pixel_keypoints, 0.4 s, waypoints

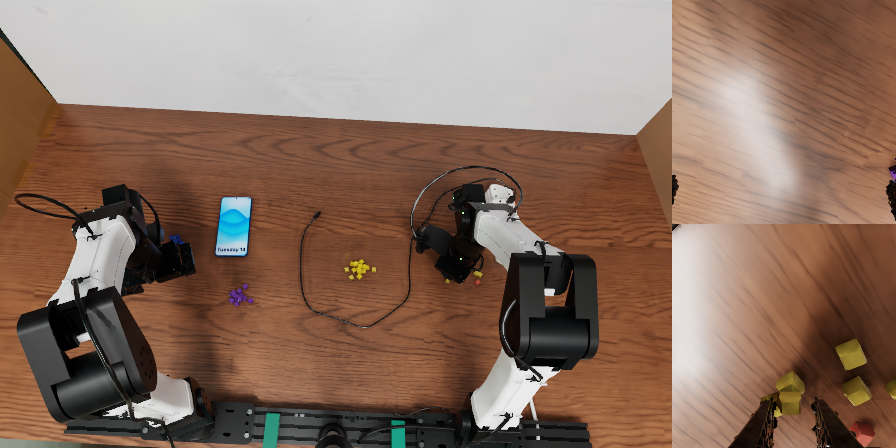R 255 109 922, -2 47 88, 61 -69 38, 16. L -344 115 830, -1 47 88, 94 -30 17, 94. Camera 884, 2 -46 -89

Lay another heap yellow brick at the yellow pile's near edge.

R628539501610578503614567497 L308549500360570501301599500
